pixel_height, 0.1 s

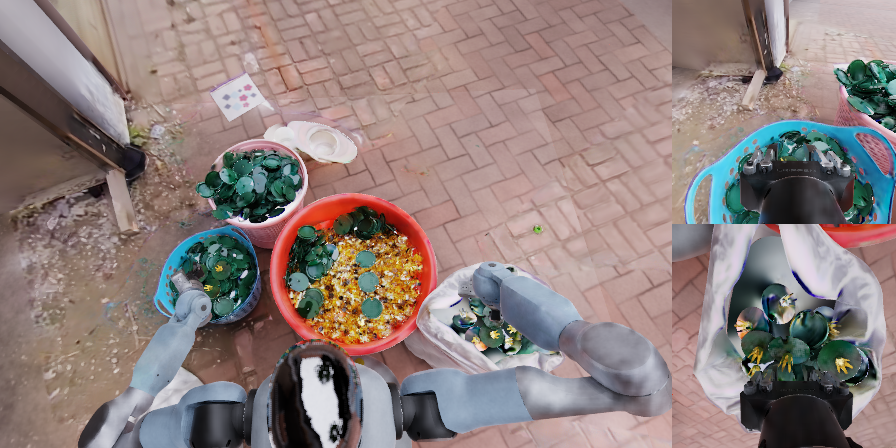R 485 1181 211, 39 92 -9, 21 0 98, 39. L -547 1302 405, -40 67 63, 85 0 53, 40. Camera 1774, -1 92 40, 100 1 0

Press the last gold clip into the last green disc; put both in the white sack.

R501312612500500500501 L189266472500500500500
